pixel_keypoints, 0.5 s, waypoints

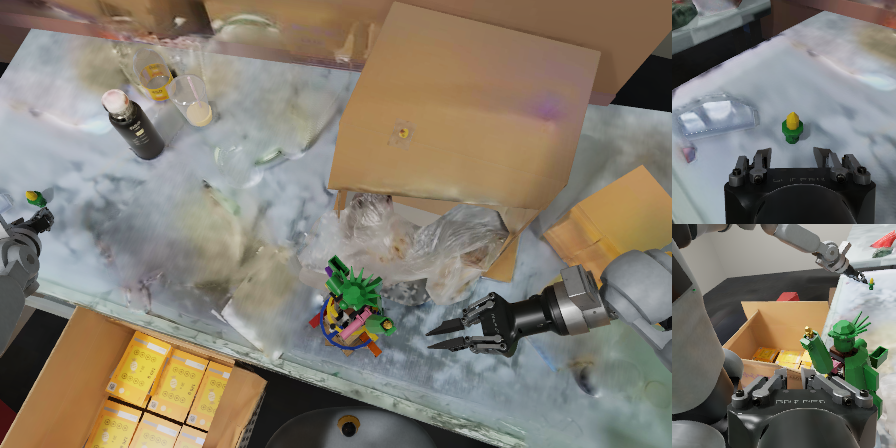R 148 177 803, -86 31 40, -5 -84 54, 17. L -671 -22 1171, -34 -35 87, 88 -44 16, 52. Camera 1158, 0 -34 -94

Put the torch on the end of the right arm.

R674645500598692499595653502 L191489538217452535184474534
